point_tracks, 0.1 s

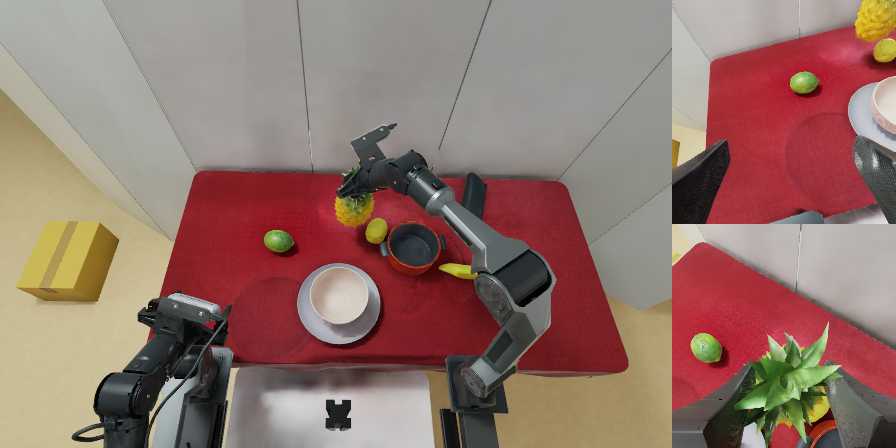R 50 -108 866, -35 -7 94, 84 -48 28, 56. L -267 159 725, 14 -40 91, 97 26 -4, 100. Camera 962, 0 -50 -87
0: (380.1, 175.7, 0.753)
1: (343.7, 185.7, 0.855)
2: (369.8, 171.6, 0.876)
10: (168.4, 345.7, 0.616)
11: (230.8, 311.5, 0.723)
12: (173.8, 295.6, 0.727)

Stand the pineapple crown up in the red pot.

0: (394.4, 179.8, 0.748)
1: (363.9, 186.3, 0.856)
2: (376.0, 179.9, 0.866)
10: (168.4, 345.7, 0.616)
11: (230.9, 311.5, 0.723)
12: (173.8, 295.6, 0.727)
